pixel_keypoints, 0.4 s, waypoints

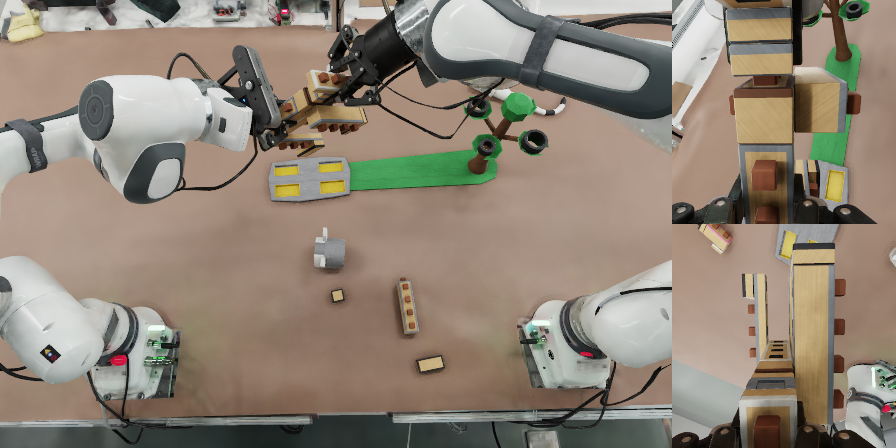R -14 -234 699, -70 26 66, 32 95 -3, 31. L -94 -206 756, 53 -18 83, 33 94 0, 31. Camera 1032, -1 -35 -94

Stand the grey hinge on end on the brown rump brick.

R536260523484306520488321521 L409326476459335474455320474
